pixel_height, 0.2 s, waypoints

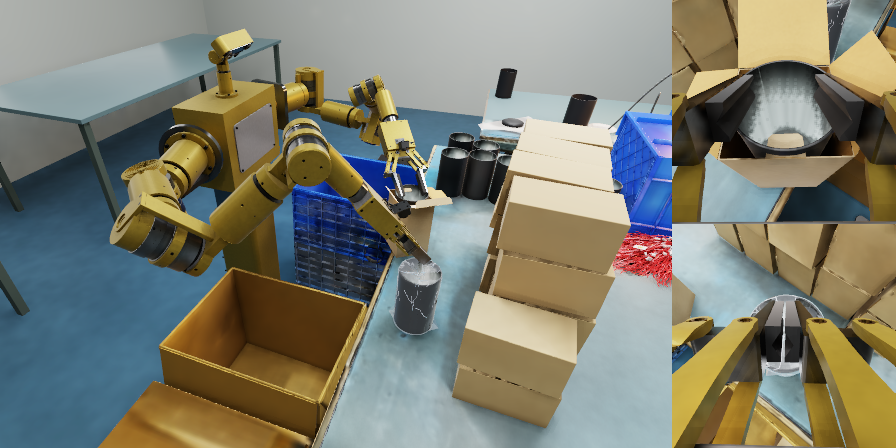R 180 538 670, 62 76 17, 25 0 -97, 2. L 208 552 956, 20 54 -82, -97 3 -22, 52. Camera 736, 0 56 83, 100 0 0

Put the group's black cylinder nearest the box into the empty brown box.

R421255198500500500502 L413194179500500500539
